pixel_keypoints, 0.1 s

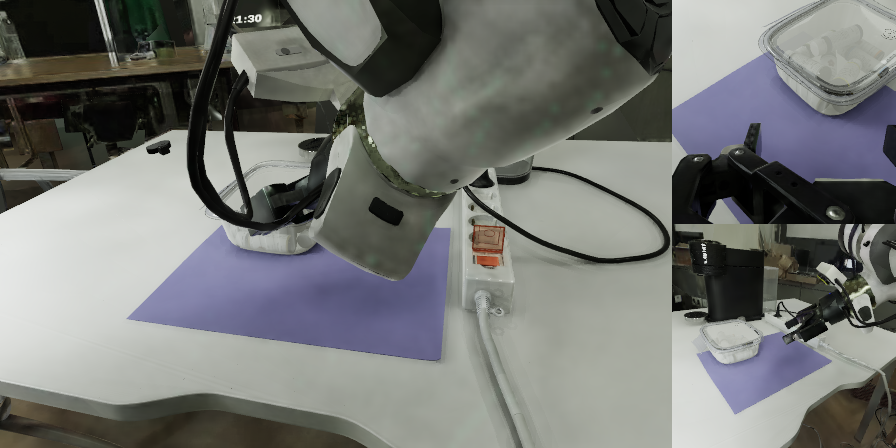R -32 -12 465, -40 22 89, 84 -28 45, 89. Camera 301, -5 -89 -45

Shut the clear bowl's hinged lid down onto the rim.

R520426494418502496509460494
